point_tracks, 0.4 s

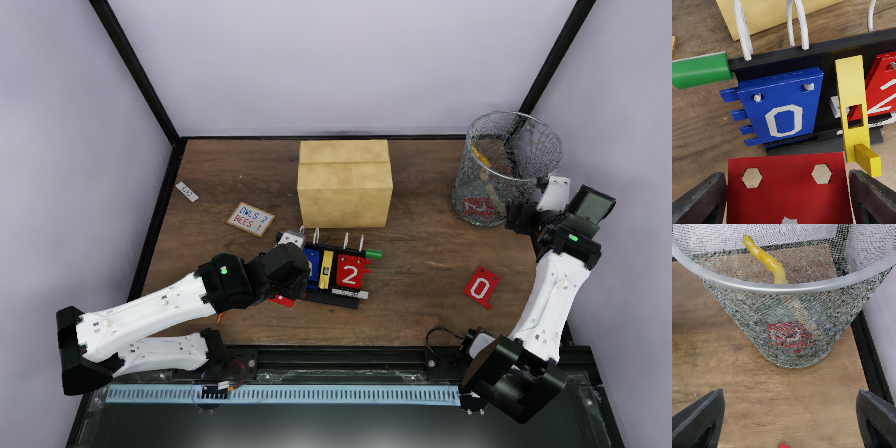R 429 -37 835, 5 -37 93, 99 11 -1, 71. L -99 103 829, 26 -5 97, 93 29 -23, 63. Camera 959, -1 -52 -86
0: (551.9, 228.0, 0.723)
1: (505.5, 205.5, 0.835)
2: (545.8, 210.1, 0.834)
10: (269.0, 280.5, 0.713)
11: (309.0, 276.2, 0.819)
12: (275.5, 264.1, 0.839)

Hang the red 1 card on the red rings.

0: (534.1, 242.2, 0.759)
1: (494.0, 221.8, 0.878)
2: (537.0, 233.5, 0.870)
10: (297.1, 284.8, 0.697)
11: (321.3, 273.4, 0.812)
12: (302.9, 268.9, 0.818)
